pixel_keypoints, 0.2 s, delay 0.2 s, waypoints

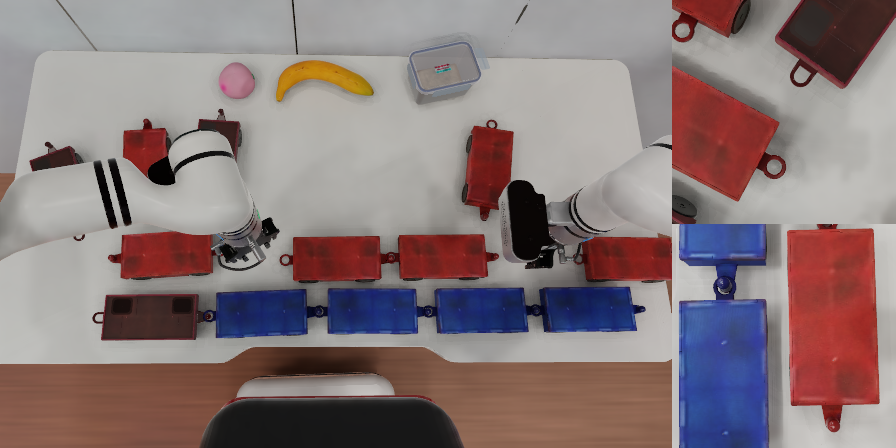R 300 36 771, -3 26 97, -1 -97 26, 35. L -128 37 758, -3 25 97, 84 -51 16, 34. Camera 858, 3 -26 -97

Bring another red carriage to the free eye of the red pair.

R724506499689557500686510498 L379500488414535483376525496
